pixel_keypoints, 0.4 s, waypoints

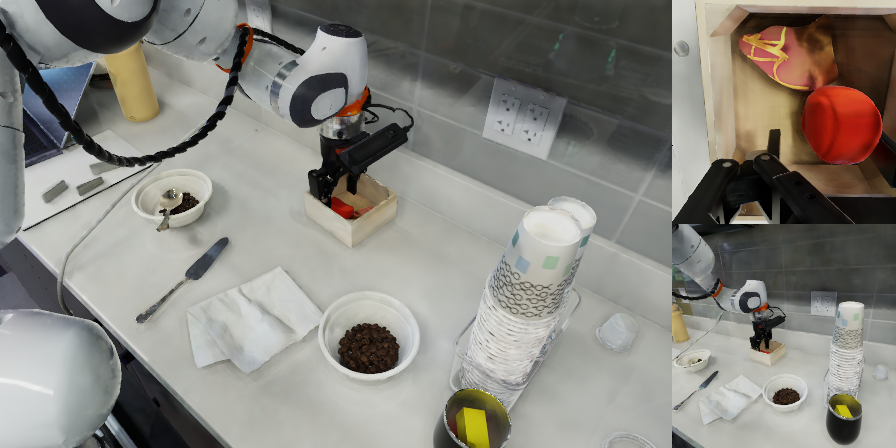R 7 -53 1007, 0 72 70, -72 48 -50, 68. Camera 695, 0 -72 -69

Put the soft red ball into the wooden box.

R503385494519443495486474492
